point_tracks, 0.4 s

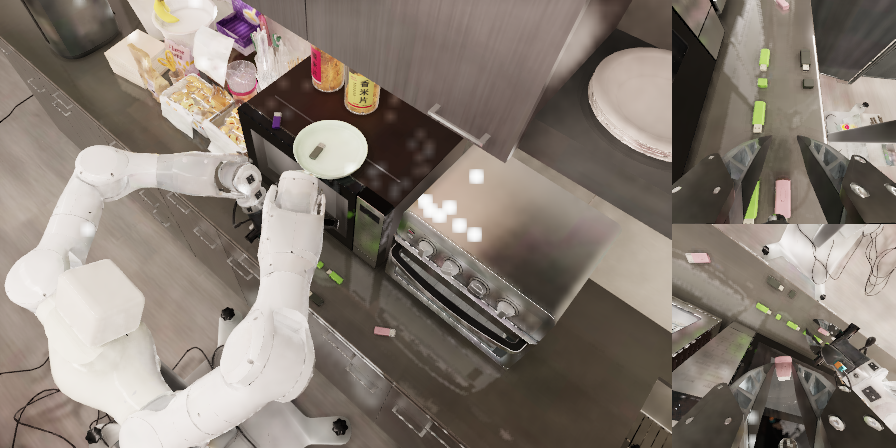R -65 9 1148, 4 21 98, -98 -17 8, 19. L -151 67 1357, 37 73 58, -66 64 -38, 32. Camera 1242, 0 -51 -86
0: (303.7, 216.7, 1.031)
1: (317.0, 229.0, 1.147)
2: (301.3, 226.3, 1.150)
10: (263.7, 216.6, 1.288)
11: (276.6, 253.6, 1.347)
12: (289.5, 241.5, 1.367)

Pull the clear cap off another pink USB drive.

0: (305.3, 231.0, 1.082)
1: (308.3, 239.2, 1.201)
2: (300.4, 239.7, 1.199)
10: (263.7, 216.5, 1.288)
11: (276.5, 253.6, 1.347)
12: (289.5, 241.4, 1.367)
